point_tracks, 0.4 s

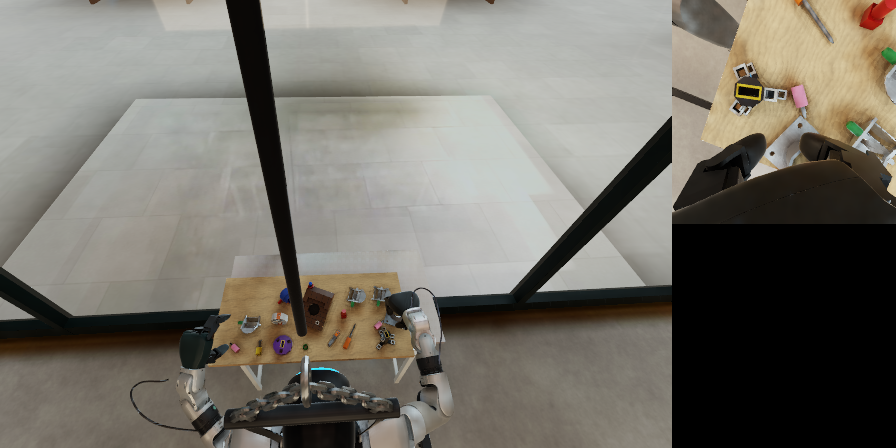R 183 299 957, -23 72 66, -43 -68 59, 30, tips -27 60 125, -27 97 123, -58 39 53. L -302 297 838, 51 -15 85, 13 -96 -25, 83, tips 19 28 126, 21 122 127, 46 35 50. Camera 1056, 1 -66 -75
0: (408.7, 297.2, 0.878)
1: (398.3, 325.4, 0.942)
2: (389.8, 311.8, 0.971)
3: (-0.027, 0.060, 0.125)
4: (-0.027, 0.097, 0.123)
5: (-0.058, 0.039, 0.053)
10: (186.6, 353.6, 0.736)
11: (227.8, 315.1, 0.825)
12: (226.2, 347.3, 0.850)
13: (0.019, 0.028, 0.126)
14: (0.021, 0.122, 0.127)
15: (0.046, 0.035, 0.050)

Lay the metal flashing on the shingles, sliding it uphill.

0: (392.9, 296.6, 0.908)
1: (386.5, 324.8, 0.969)
2: (376.1, 315.0, 0.991)
3: (-0.027, 0.061, 0.125)
10: (186.6, 353.8, 0.736)
11: (227.8, 314.5, 0.824)
12: (226.2, 348.2, 0.851)
14: (0.021, 0.121, 0.127)
